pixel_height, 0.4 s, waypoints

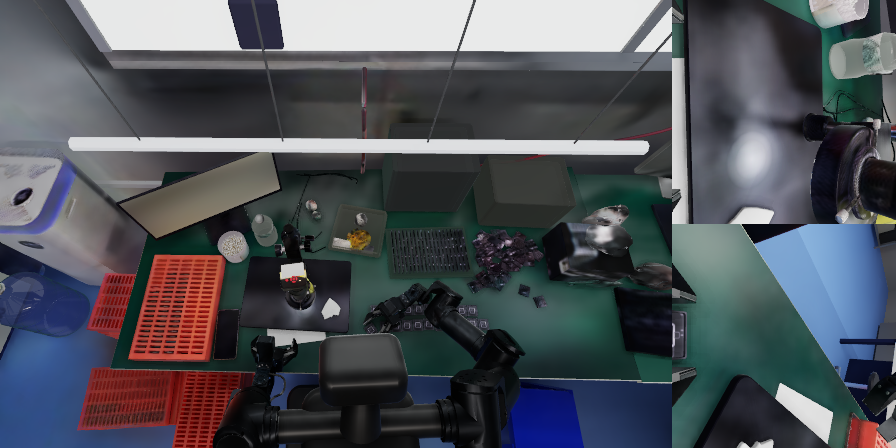R 112 1314 241, -70 52 -49, -57 0 82, 49. L -204 1249 204, 7 61 79, 100 1 -10, 107. Camera 1333, -1 90 44, 100 1 0

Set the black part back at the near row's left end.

R373327046500500500500
